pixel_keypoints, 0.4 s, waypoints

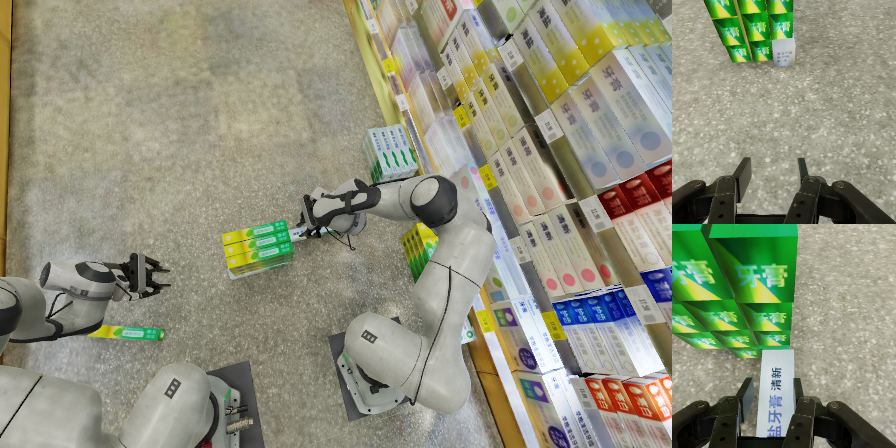R -138 23 1289, -64 40 66, -28 -92 28, 41. L -600 193 1160, 45 19 87, 18 94 -29, 47. Camera 1317, 13 -33 -94

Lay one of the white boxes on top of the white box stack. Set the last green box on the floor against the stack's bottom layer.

R489487499474519503469494505 L279598470314618469315584474
